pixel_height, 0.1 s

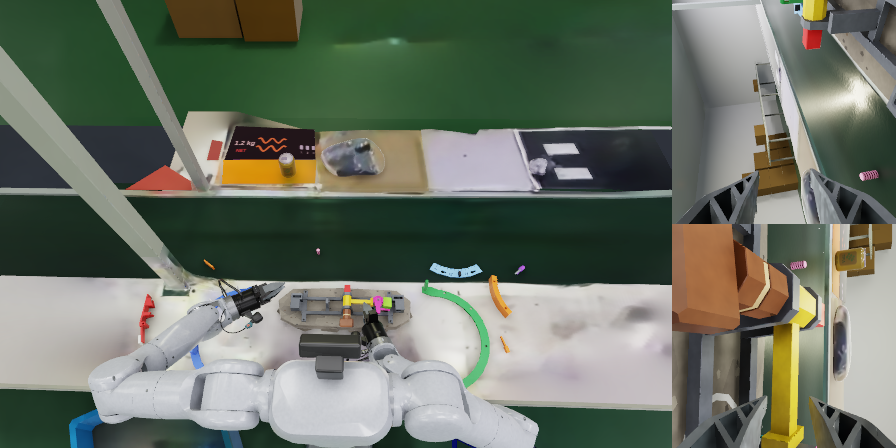R 65 1221 448, -22 37 90, 0 -93 38, 22. L -200 1158 505, 85 14 51, -17 99 1, 28. Camera 1317, -2 85 53, 100 2 0

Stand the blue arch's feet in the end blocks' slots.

R365309097500500500501 L281284159500500500499
